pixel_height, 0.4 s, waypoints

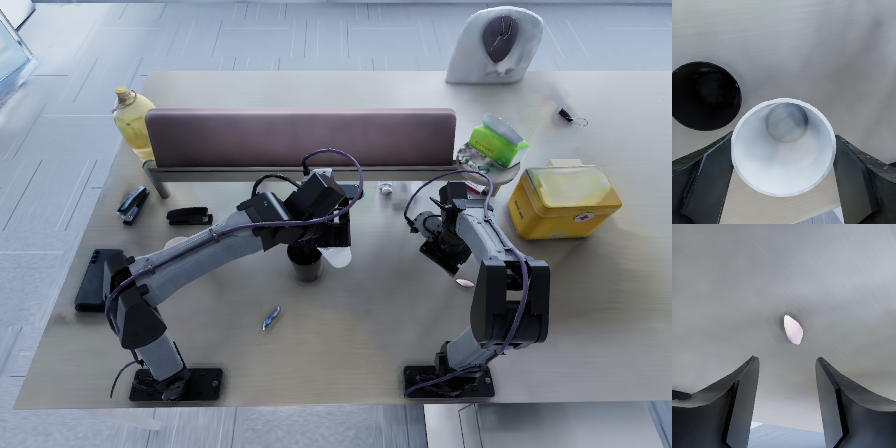R 305 872 444, 9 99 12, 67 -15 73, 46. L -11 729 441, 32 76 56, 95 -27 -17, 76. Camera 954, 0 84 55, 100 0 0

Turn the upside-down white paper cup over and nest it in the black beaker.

R462271059469463481500 L330236228501500499459
